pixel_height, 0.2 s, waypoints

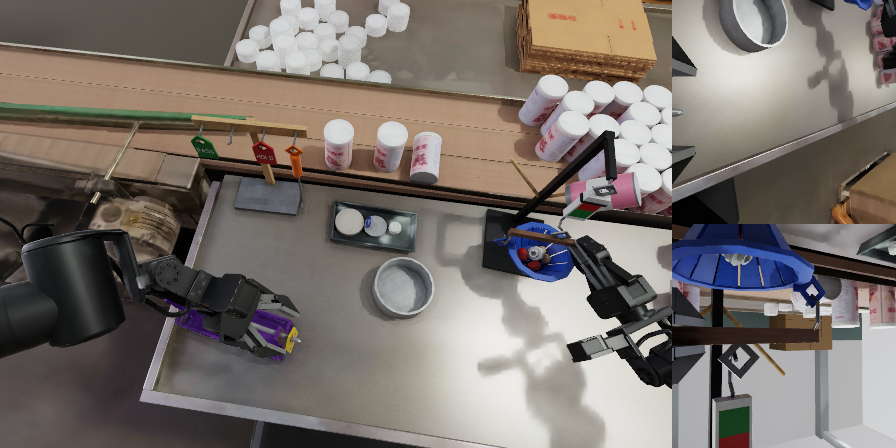R 442 618 246, -37 2 93, 0 -100 2, 14. L -83 608 99, 71 67 -23, -31 0 -95, 53. Camera 785, 0 90 43, 100 0 0

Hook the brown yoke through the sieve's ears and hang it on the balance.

R583242168501500500486 L284331177500500500501
